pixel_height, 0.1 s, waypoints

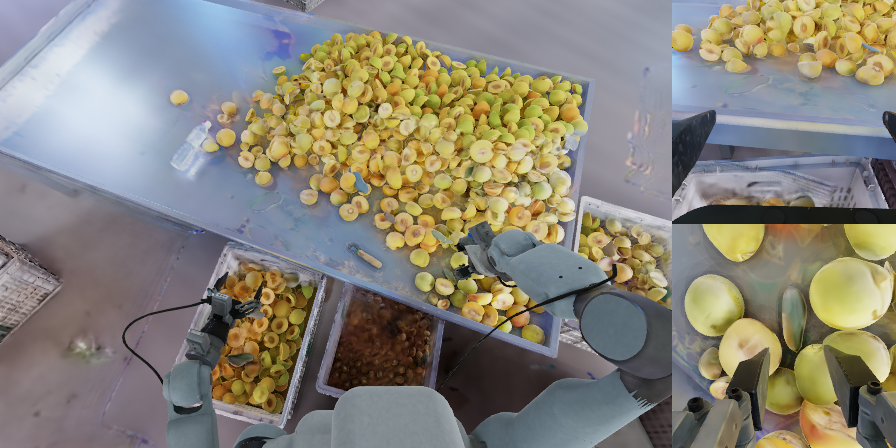R 335 1057 381, -10 98 19, 91 1 42, 37. L -268 982 348, 27 25 93, 96 -1 -28, 101. Camera 1528, -2 89 46, 100 2 0

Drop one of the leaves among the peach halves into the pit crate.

R459272466499499499500
